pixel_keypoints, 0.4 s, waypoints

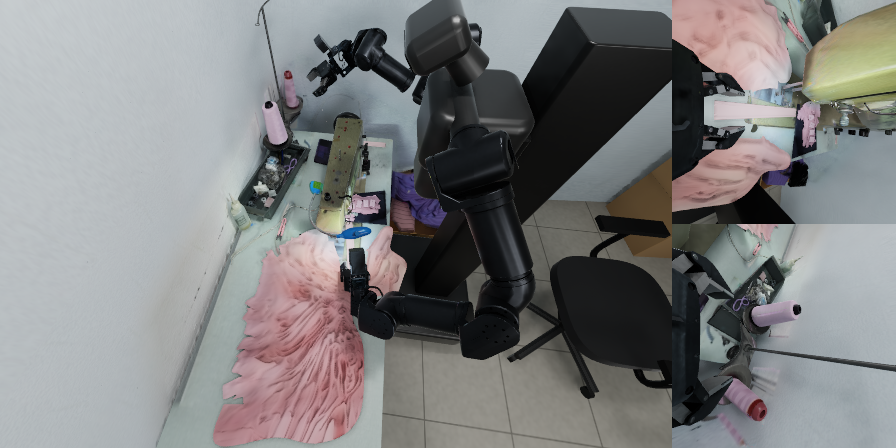R -112 -555 1165, -79 48 37, -25 -81 52, 107. L 59 148 992, -4 -31 95, 100 -5 2, 49. Camera 955, 0 -54 -84

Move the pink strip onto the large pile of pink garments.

L520590496528564497506564497
